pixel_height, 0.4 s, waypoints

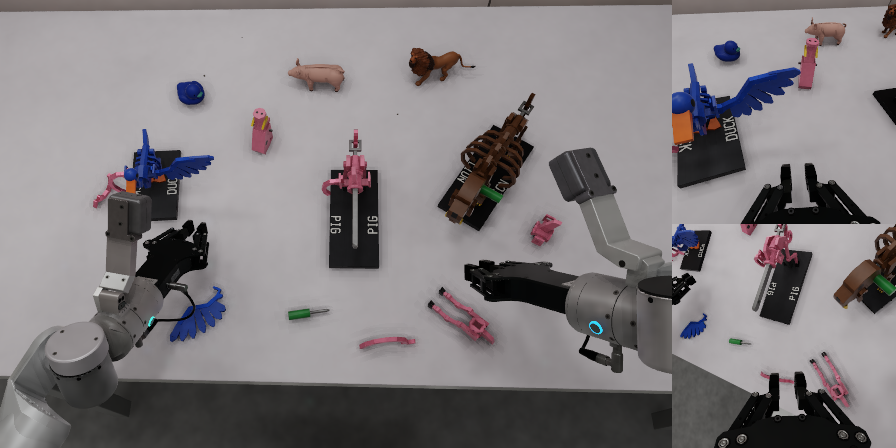R 155 643 230, -50 73 46, 86 38 34, 15. L -207 789 345, 28 48 83, 96 -15 -23, 14. Camera 848, -1 91 41, 100 1 0

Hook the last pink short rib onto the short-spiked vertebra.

R480271205500500500499 L084212056475527526499
